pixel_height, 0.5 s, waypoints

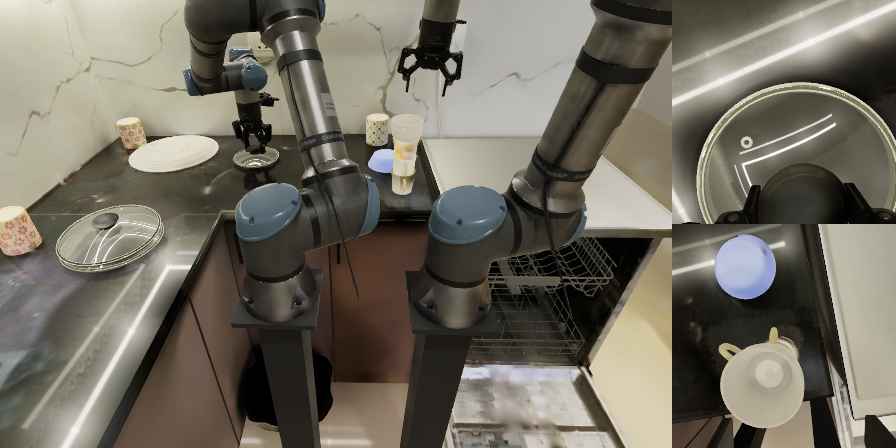R 217 294 990, -7 100 4, 97 8 -23, 87. L -290 543 1235, 0 100 -2, 92 -1 -40, 59. Camera 579, -1 57 82, 100 3 0

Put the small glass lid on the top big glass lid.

R425094285 L254143062500500500460
